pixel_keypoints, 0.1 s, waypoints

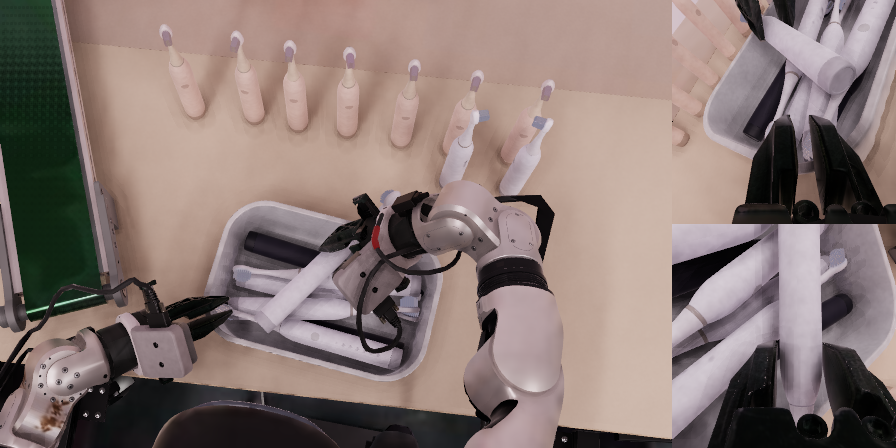R -2 36 926, -69 24 69, -59 -75 -32, 24. L -122 89 904, 82 -31 48, 22 95 23, 8. Camera 972, 0 -28 -96

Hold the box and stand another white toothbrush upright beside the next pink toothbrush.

R582506492506558489494538498 L277692504387651507380608507
